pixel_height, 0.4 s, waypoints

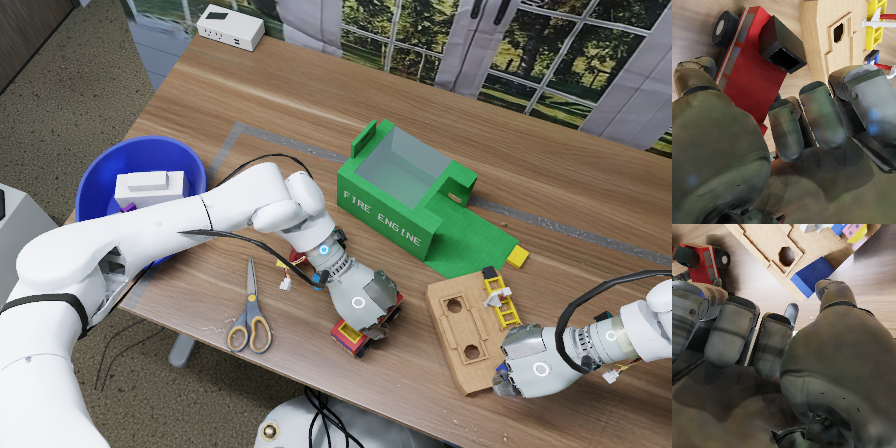R 284 909 208, -3 92 39, 99 -3 14, 27, tips -56 -144 233, -53 -179 234, -23 -142 136, -2 -144 133, 17 -151 126. L 61 984 337, 37 85 39, 74 -2 -67, 62, tips -86 127 221, -87 202 222, -45 148 126, -24 150 123, -4 157 116. Camera 1034, 0 89 46, 100 0 0

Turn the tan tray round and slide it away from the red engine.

R512370096500500500499 L364307093496486499504l500500500
